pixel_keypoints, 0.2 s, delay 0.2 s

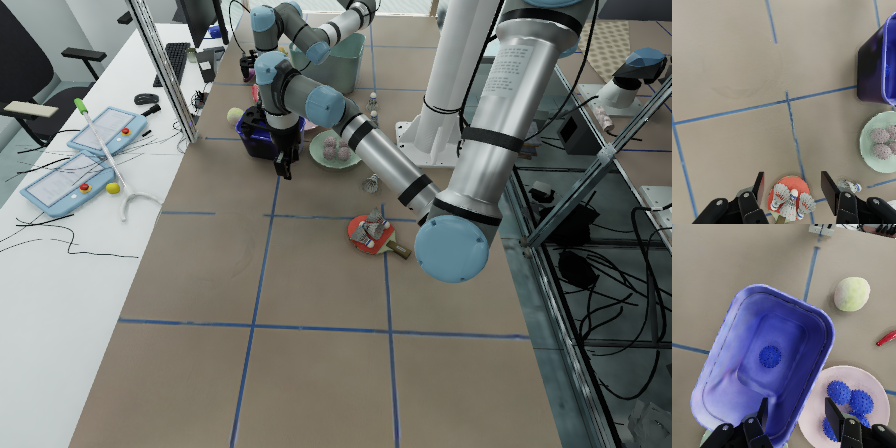R -231 -461 1301, -2 57 82, -18 -81 56, 70. L -124 -157 954, 1 52 86, 24 -83 50, 69. Camera 988, 1 -58 -82

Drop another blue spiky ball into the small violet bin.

R438254499445309502441291497 L450369500461397502450437498
